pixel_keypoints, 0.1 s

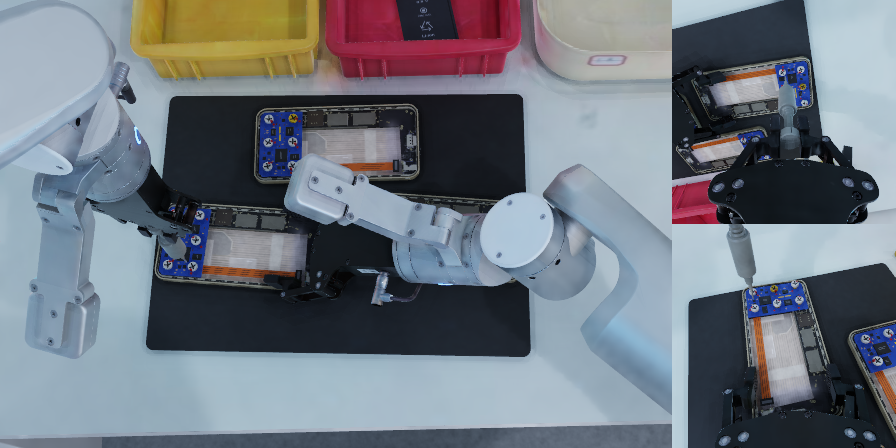R -41 20 883, -77 0 64, 24 -93 29, 63. L -146 1 788, 7 31 95, -96 -23 15, 14. Camera 861, -8 -32 -94

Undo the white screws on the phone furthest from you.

R560536500446592501466475499 L287428504322496503339517503
